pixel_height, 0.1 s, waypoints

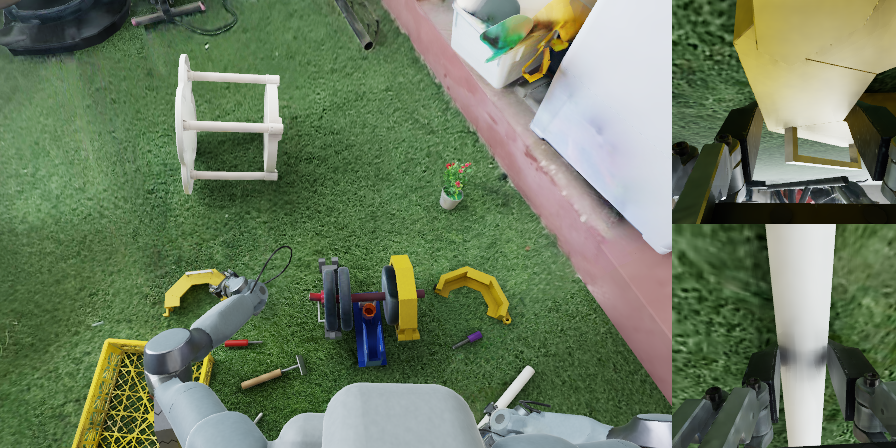R 466 1459 58, 19 96 19, -69 0 72, 28. L -422 1429 473, -55 72 41, -62 -2 -79, 48. Camera 1472, -1 90 43, 100 1 0

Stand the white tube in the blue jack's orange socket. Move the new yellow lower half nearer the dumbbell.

R497412029499500500472 L215278057500500500456
